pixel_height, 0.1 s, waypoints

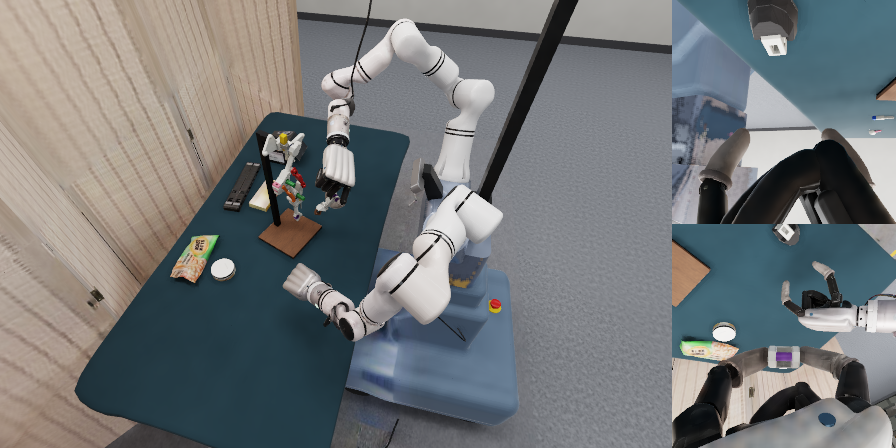R -16 686 652, -34 89 -31, 30 -21 -93, 23, tips 14 95 118, 4 119 150, -8 77 94, -25 82 78, -43 76 77. L -51 905 552, 51 62 60, -79 5 61, 56, tips 23 87 128, 44 135 145, 34 76 79, 51 74 70, 61 81 51. Camera 1053, 0 76 64, 100 0 0

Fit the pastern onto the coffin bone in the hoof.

R331202368500499500477t500500500l500500500 L322290118501489501508t500501499m500500500
